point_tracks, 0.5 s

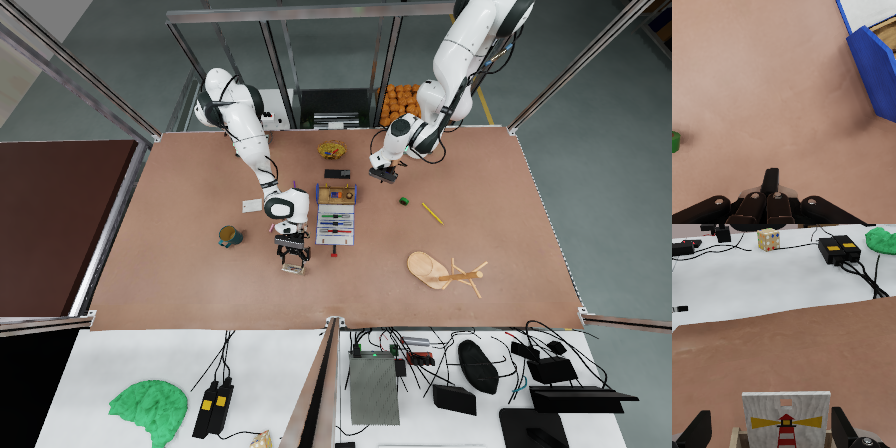R -200 194 915, -14 95 28, -98 -17 9, 89. L 242 -228 1031, 3 33 94, -89 -42 17, 0. Camera 1039, -2 -33 -94
0: (295.1, 242.0, 0.881)
1: (304.2, 268.2, 0.911)
2: (281.6, 263.7, 0.920)
10: (387.3, 166.5, 0.918)
11: (380.5, 179.7, 1.033)
12: (384.0, 181.1, 1.029)

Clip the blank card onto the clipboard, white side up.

0: (288.1, 223.7, 0.879)
1: (295.1, 250.4, 0.917)
2: (275.2, 242.2, 0.941)
10: (387.3, 166.4, 0.918)
11: (380.5, 179.7, 1.033)
12: (384.0, 181.1, 1.029)
